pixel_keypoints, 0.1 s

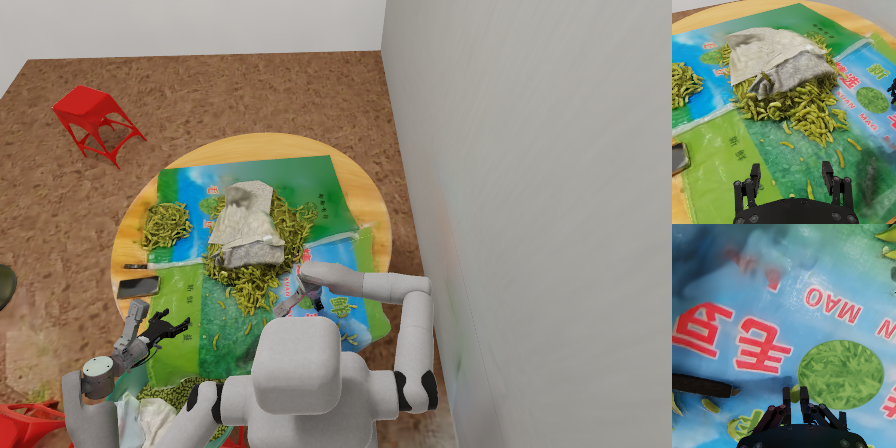R -77 299 1298, -1 53 85, -54 -72 44, 11. L -489 285 1065, 30 -33 89, 93 30 -21, 70. Camera 1302, 0 -52 -85

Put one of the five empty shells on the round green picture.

R468595521472615522468609518
